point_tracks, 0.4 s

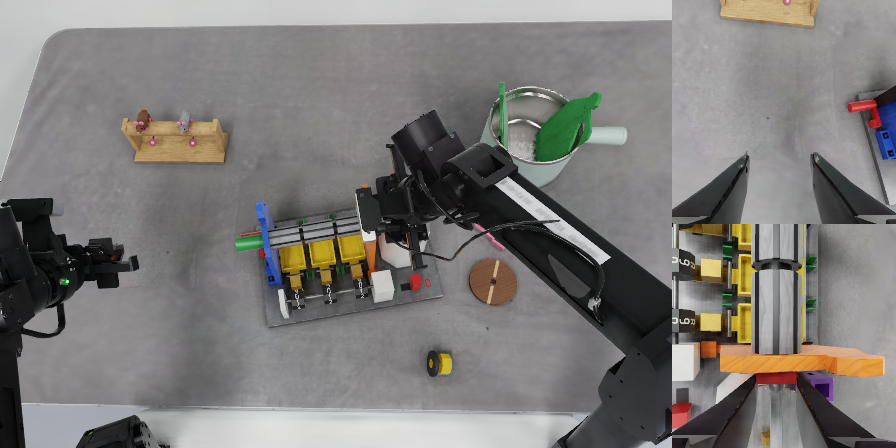R 68 -7 792, -37 21 90, -16 -97 16, 21. L -306 38 709, 13 -21 97, 99 -6 -14, 33. Camera 866, -3 -41 -91
0: (424.8, 198.1, 0.684)
1: (384.9, 232.6, 0.789)
2: (380.0, 205.6, 0.796)
10: (44.5, 281.1, 0.593)
11: (122.7, 251.5, 0.706)
12: (85.3, 253.7, 0.713)

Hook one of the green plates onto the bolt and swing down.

0: (424.6, 199.1, 0.686)
1: (385.7, 238.6, 0.790)
2: (379.0, 201.5, 0.799)
10: (44.6, 281.1, 0.593)
11: (122.9, 251.6, 0.706)
12: (84.9, 253.7, 0.713)
